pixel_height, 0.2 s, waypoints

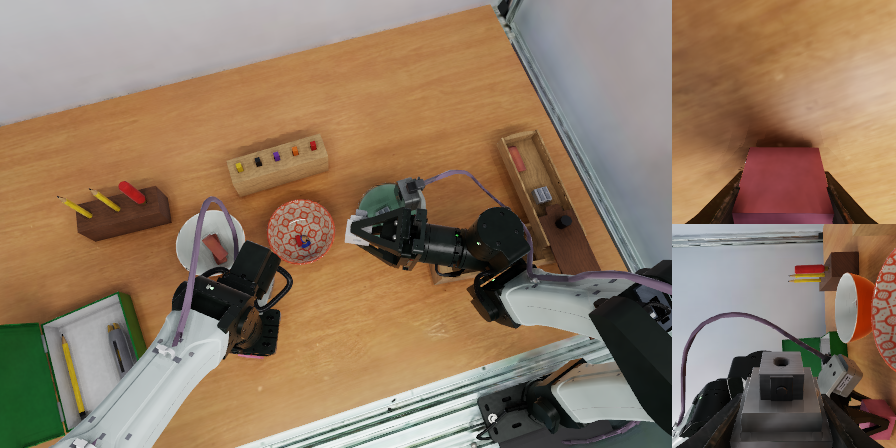R 34 598 180, -99 1 16, 0 100 -3, 36. L -134 735 42, 0 100 -7, 100 -1 -9, 35. Camera 759, 0 95 31, 100 0 0

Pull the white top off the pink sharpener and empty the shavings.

R358233162500500500489 L254334021503498500489
